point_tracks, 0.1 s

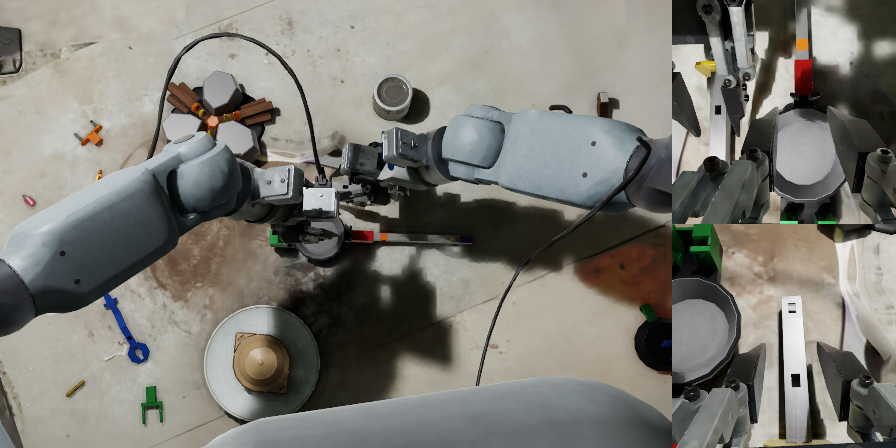R -1 -59 1214, -62 14 77, 4 -98 21, 35. L -2 0 1150, 54 19 82, -3 98 -20, 32. Camera 1204, 0 -20 -98
0: (387.3, 171.8, 1.122)
1: (334.9, 203.6, 1.209)
2: (336.3, 169.3, 1.220)
10: (287.2, 207.8, 1.051)
11: (334.2, 241.4, 1.145)
12: (335.4, 207.2, 1.155)

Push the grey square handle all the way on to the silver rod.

0: (384.5, 172.2, 1.128)
1: (332.8, 203.4, 1.215)
2: (334.2, 170.0, 1.226)
10: (287.2, 207.9, 1.051)
11: (334.2, 241.6, 1.145)
12: (335.4, 207.3, 1.156)
